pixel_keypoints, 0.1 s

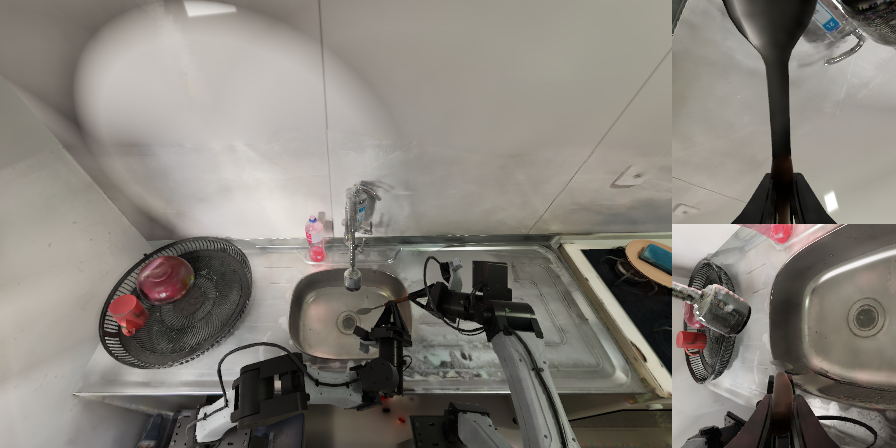R 196 183 681, -66 5 75, 66 51 55, 11. L 145 216 712, 13 -82 56, -64 -50 -58, 11. Camera 1013, -3 -66 -75

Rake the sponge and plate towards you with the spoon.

R627622503576609506580613497 L555699498550618485562630509
